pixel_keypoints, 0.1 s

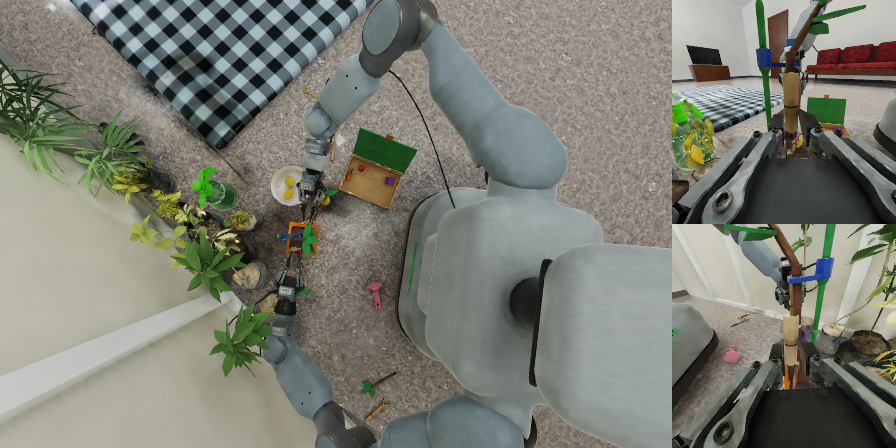R -90 -14 977, -17 95 27, -98 -19 5, 19. L -124 86 968, 17 -98 5, 98 17 -2, 19. Camera 1251, -1 -6 -100

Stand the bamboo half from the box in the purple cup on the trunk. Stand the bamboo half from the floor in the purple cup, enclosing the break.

R474439498474497495464494494 L454599498465543498455540497
